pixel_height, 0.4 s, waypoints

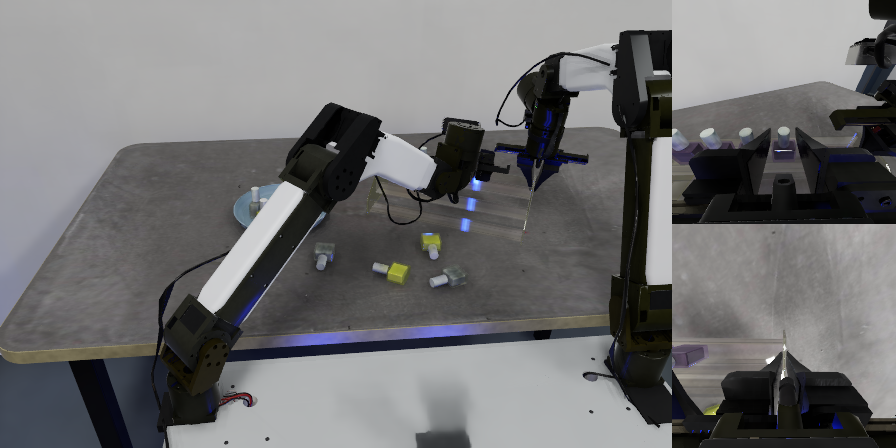R 390 501 932, 7 98 18, 93 0 -38, 4. L 269 464 982, 37 25 89, 92 0 -38, 33. Camera 581, 0 53 85, 100 1 0

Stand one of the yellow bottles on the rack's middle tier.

R533186079500500500496 L457152141498503510501
